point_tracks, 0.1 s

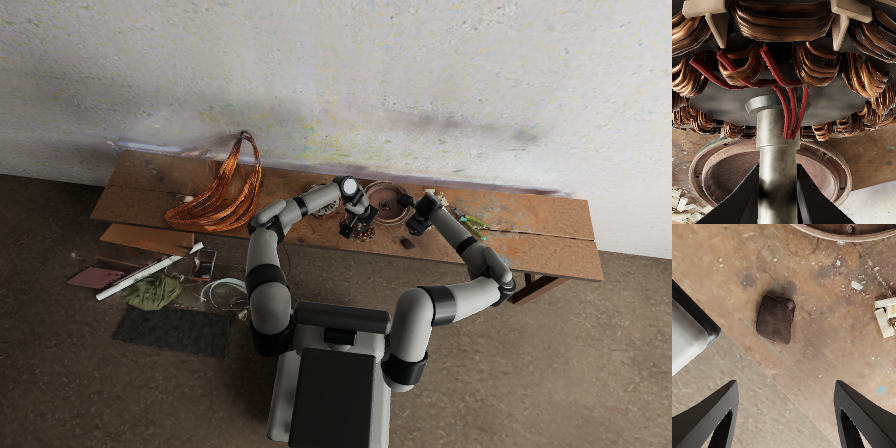R 290 15 1292, -7 40 91, 72 -61 32, 51. L 97 -23 1310, 11 27 96, -82 -52 25, 16. Camera 1281, 2 -46 -89
0: (426.8, 214.0, 1.183)
1: (410.2, 234.3, 1.281)
2: (423.1, 222.1, 1.304)
10: (361.2, 207.4, 1.195)
11: (358.6, 215.3, 1.314)
12: (366.9, 220.4, 1.306)

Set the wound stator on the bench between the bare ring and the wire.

0: (426.8, 214.0, 1.183)
1: (410.1, 234.4, 1.281)
2: (423.2, 222.0, 1.304)
10: (361.8, 207.0, 1.192)
11: (361.3, 216.0, 1.309)
12: (365.8, 218.9, 1.304)
